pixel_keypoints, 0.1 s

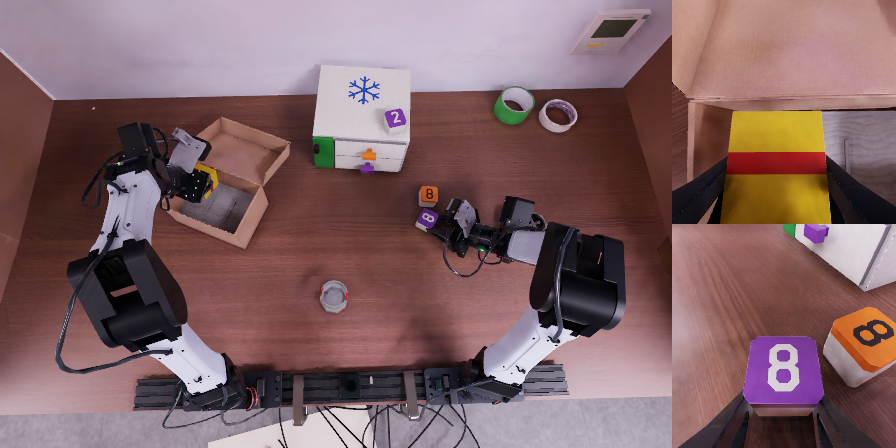R 239 0 933, -76 -25 60, 51 -81 31, 40. L -310 -99 882, 18 -11 98, 92 37 -13, 47. Camera 894, 0 -36 -93

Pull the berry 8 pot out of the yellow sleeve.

R647520500595510503601491497 L336439516377443515357433513
